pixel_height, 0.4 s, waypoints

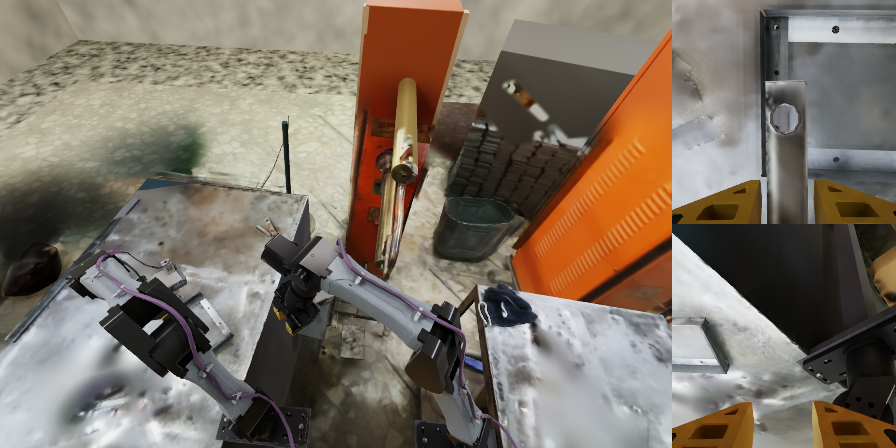R -99 670 281, -33 93 -14, 65 12 -75, 23. L -441 753 356, 13 96 23, 73 7 -68, 18. Camera 852, 1 76 65, 100 -2 0

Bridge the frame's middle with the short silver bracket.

R288321182500500500501 L172308121496512501482
